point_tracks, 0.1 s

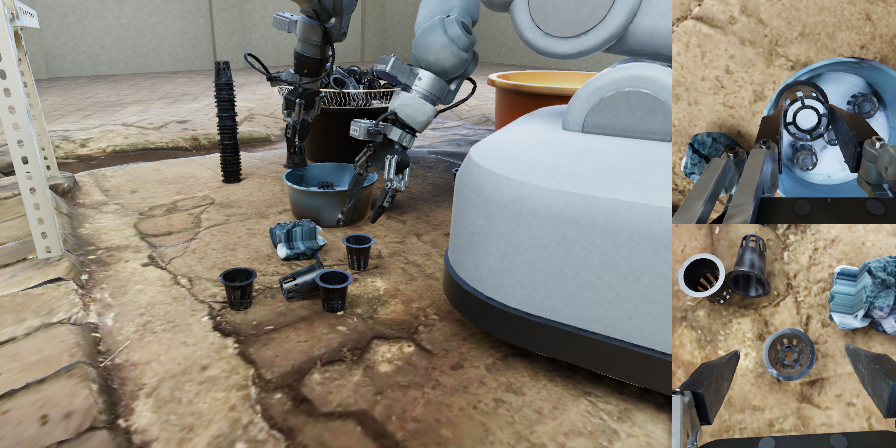R 41 -21 825, -44 89 13, -46 -35 82, 83. L -85 -164 1016, -21 83 51, 54 -33 77, 35. Camera 402, 0 -92 -39
0: (393.0, 146.8, 0.810)
1: (376.4, 222.3, 0.783)
2: (345.8, 202.1, 0.868)
10: (305.7, 88.0, 0.955)
11: (302.9, 141.9, 1.037)
12: (286.9, 147.4, 0.995)

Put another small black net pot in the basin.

0: (393.0, 146.8, 0.810)
1: (376.4, 222.3, 0.783)
2: (345.7, 202.1, 0.868)
10: (313.9, 107.7, 0.975)
11: (309.4, 159.8, 1.053)
12: (296.4, 164.9, 1.017)
